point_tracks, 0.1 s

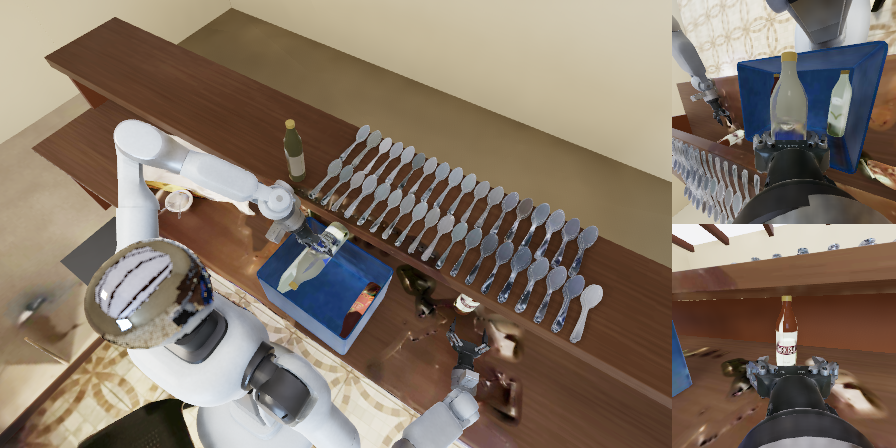R 476 351 1247, 34 -70 62, 94 30 -17, 101. L -43 98 1180, 43 55 72, -74 -24 63, 77. Camera 1373, 0 -51 -86
0: (466.1, 354.2, 1.172)
1: (452.9, 316.7, 1.258)
2: (487.0, 328.6, 1.237)
10: (305.7, 234.1, 1.095)
11: (313.1, 248.9, 1.211)
12: (333.8, 257.2, 1.150)

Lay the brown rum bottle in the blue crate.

0: (466.0, 353.0, 1.175)
1: (452.7, 315.8, 1.261)
2: (486.9, 327.6, 1.240)
10: (306.1, 235.5, 1.098)
11: (317.7, 251.8, 1.201)
12: (329.6, 256.6, 1.166)
